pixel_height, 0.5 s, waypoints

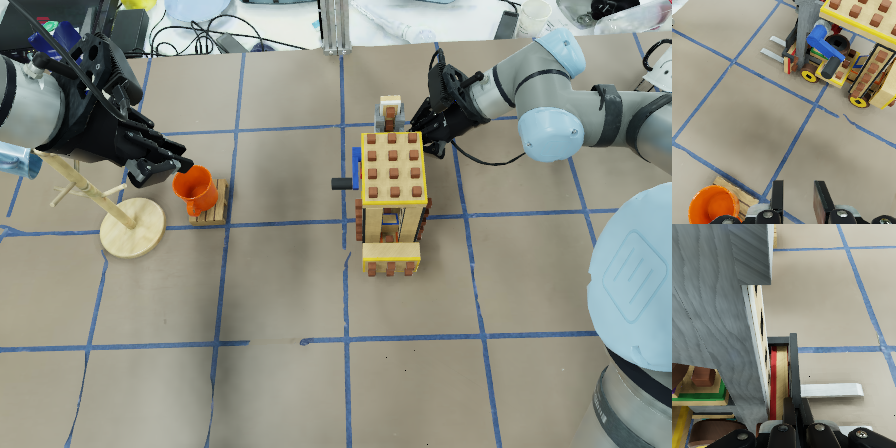R 92 703 487, -71 70 0, 0 1 100, 6. L -237 478 322, 41 87 25, 52 0 -86, 24. Camera 802, -5 91 42, 100 5 0

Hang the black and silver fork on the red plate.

R402147094500500500494 L178158324
